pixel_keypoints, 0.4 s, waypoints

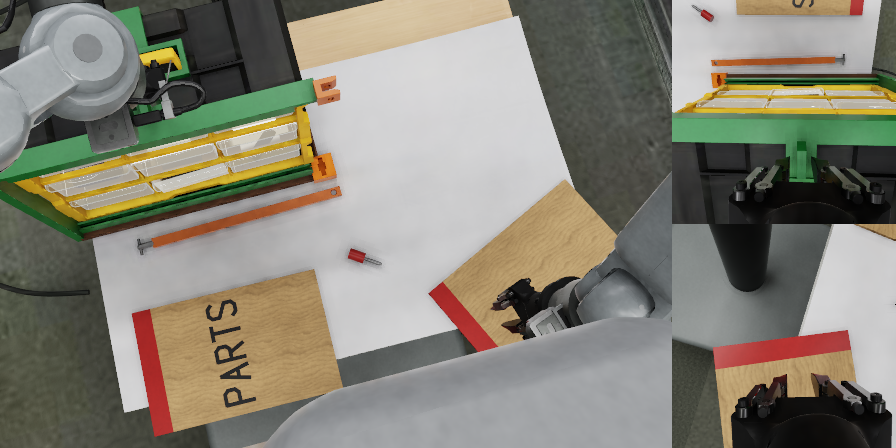R 250 139 1127, -23 18 96, -55 -84 2, 29. L -232 -146 898, -5 -1 100, -97 26 -4, 26. Camera 1197, 0 -21 -98

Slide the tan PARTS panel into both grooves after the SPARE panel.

R730679495690686497677647493 L273280438279316446322300447
